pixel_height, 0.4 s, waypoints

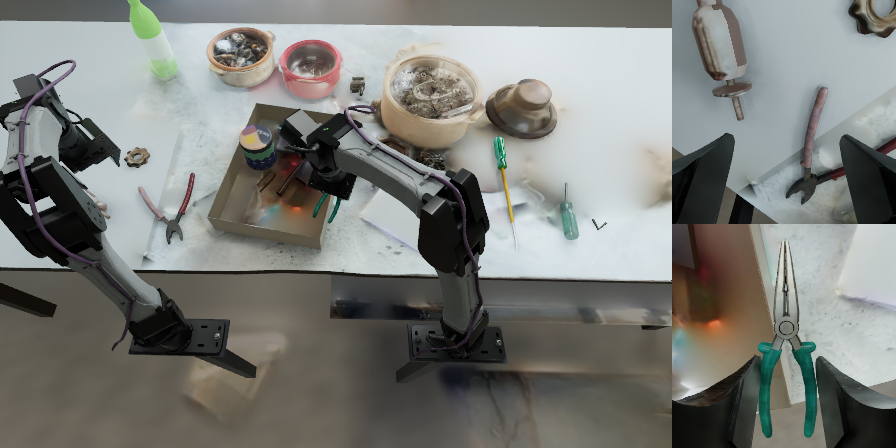R -5 717 462, 15 90 41, 92 2 -38, 43. L -570 716 516, -29 92 26, 67 0 74, 83. Camera 845, 0 89 46, 100 0 0

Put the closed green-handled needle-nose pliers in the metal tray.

R306188129505496495457 L067182118494487495501
